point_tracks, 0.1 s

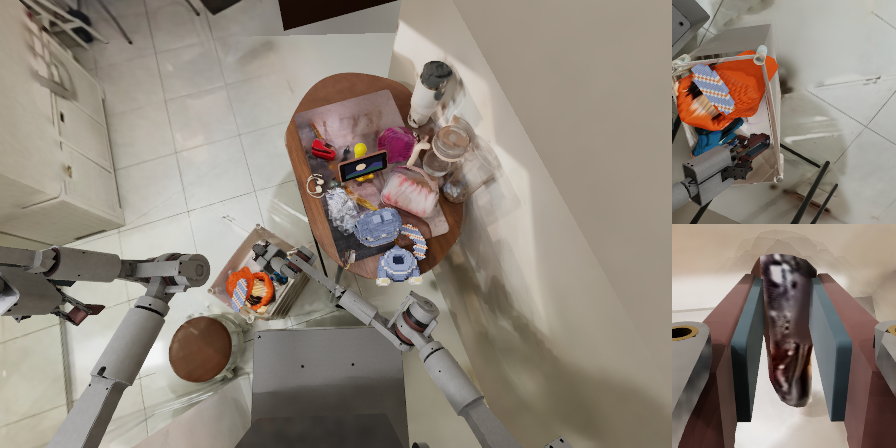R -284 92 1173, -49 -15 86, 61 -76 22, 17. L -509 147 657, 0 27 96, -77 -61 17, 78. Camera 958, 0 -27 -96
0: (268.6, 256.8, 1.070)
1: (255.0, 253.0, 1.169)
2: (261.7, 245.1, 1.177)
10: (34.4, 291.6, 0.541)
11: (72.2, 280.5, 0.665)
12: (102.8, 311.6, 0.648)

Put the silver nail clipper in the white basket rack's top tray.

0: (268.4, 256.9, 1.070)
1: (256.4, 251.3, 1.170)
2: (260.0, 247.0, 1.175)
10: (34.3, 291.6, 0.541)
11: (72.2, 280.5, 0.665)
12: (102.8, 311.6, 0.648)
